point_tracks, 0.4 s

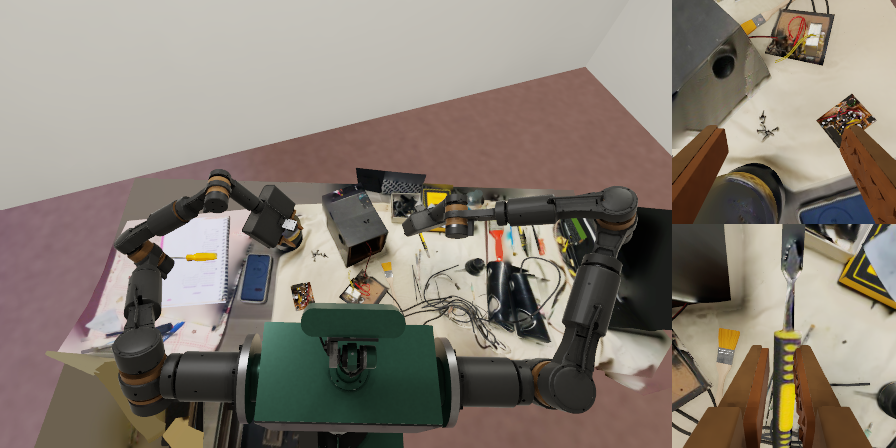R 250 13 1201, -11 24 96, 94 -29 18, 10. L -115 32 1120, 57 49 66, -37 87 -34, 47. Camera 1237, 2 -50 -87
0: (433.0, 218.0, 1.086)
1: (414.6, 229.7, 1.198)
2: (423.6, 226.8, 1.204)
10: (265.8, 213.5, 1.041)
11: (290.1, 246.0, 1.108)
12: (299.8, 224.9, 1.131)

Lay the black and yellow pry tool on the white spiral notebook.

0: (433.6, 218.2, 1.088)
1: (416.9, 229.4, 1.201)
2: (422.9, 227.5, 1.205)
10: (288.3, 216.9, 0.979)
11: (310.1, 249.6, 1.056)
12: (322.0, 227.7, 1.071)
